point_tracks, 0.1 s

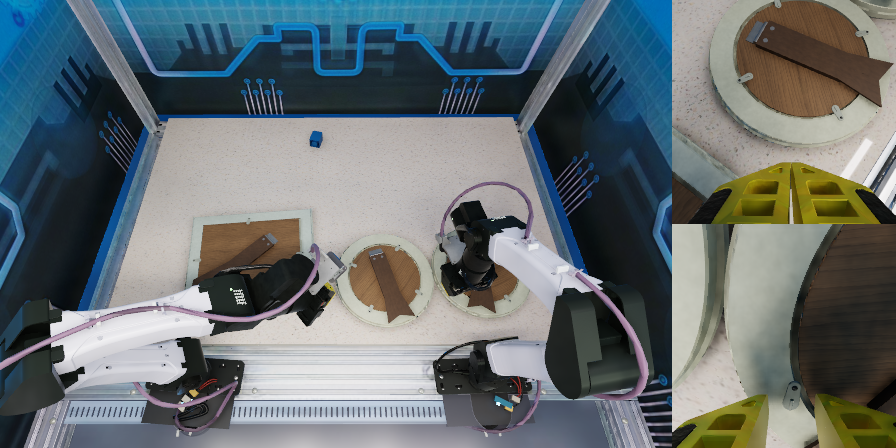R 283 146 843, 1 53 85, 94 -29 17, 23. L -18 134 743, 58 3 82, 63 62 -47, 0. Camera 844, 0 -50 -87
0: (474.2, 264.1, 0.741)
1: (449.7, 289.7, 0.839)
2: (466.3, 283.8, 0.846)
10: (286.9, 297.4, 0.645)
11: (330.2, 292.9, 0.739)
12: (324.1, 286.0, 0.748)

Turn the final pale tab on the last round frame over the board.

0: (474.1, 263.3, 0.742)
1: (448.8, 287.6, 0.841)
2: (465.7, 281.8, 0.849)
10: (287.5, 297.0, 0.644)
11: (331.7, 291.8, 0.736)
12: (325.7, 284.9, 0.746)
